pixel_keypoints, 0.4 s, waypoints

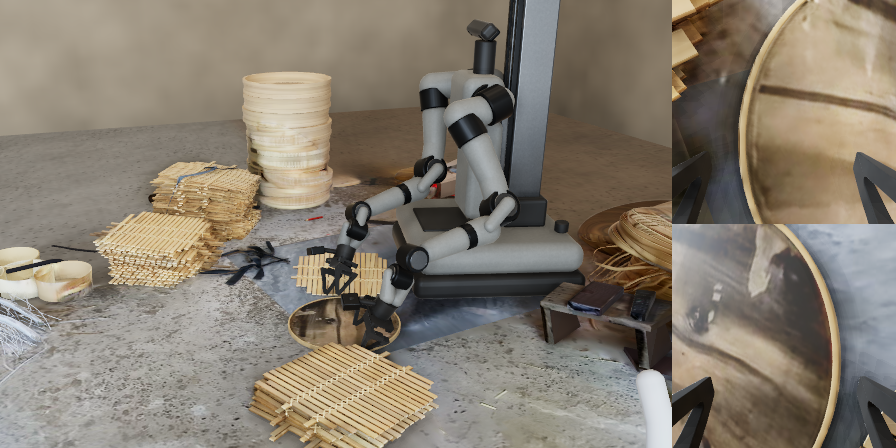R -10 192 1991, -31 93 -21, -38 8 92, 90. L 62 282 1755, -52 72 46, -15 -61 78, 90. Base. Camera 908, 0 -94 -34

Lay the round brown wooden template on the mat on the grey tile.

R510541499504599501491600497 L550619500520643499527688502 B500500500
